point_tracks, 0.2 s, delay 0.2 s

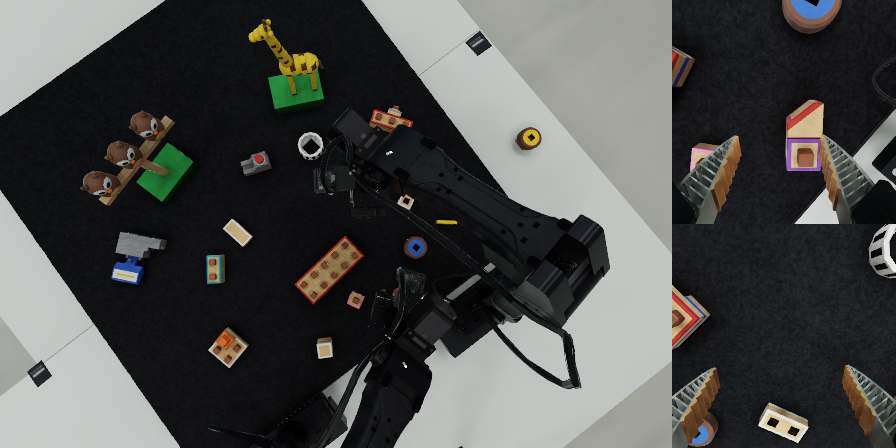R 46 -72 716, -18 11 98, -5 -99 11, 83. L 126 157 738, 11 -25 96, 97 25 -4, 52. Camera 833, 0 -6 -100
0: (375.8, 174.0, 0.599)
1: (360.0, 214.0, 0.710)
2: (357.3, 164.1, 0.721)
10: (399.8, 329.7, 0.622)
11: (412.7, 303.6, 0.736)
12: (379.3, 294.6, 0.739)

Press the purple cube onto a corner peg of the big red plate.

0: (375.8, 174.0, 0.599)
1: (360.0, 214.1, 0.710)
2: (357.3, 164.1, 0.721)
10: (406.9, 330.5, 0.633)
11: (415.9, 306.5, 0.750)
12: (383.6, 297.4, 0.751)
